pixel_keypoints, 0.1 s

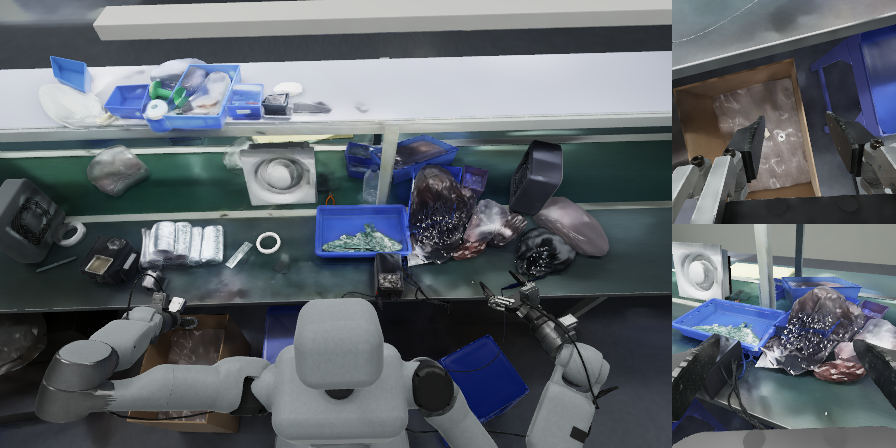R 466 154 1045, -35 -58 74, 93 -32 20, 100. L -524 351 1279, 5 27 96, 99 10 -8, 49. Camera 1275, -2 -57 -82

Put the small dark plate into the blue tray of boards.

L352623495379629493358621497
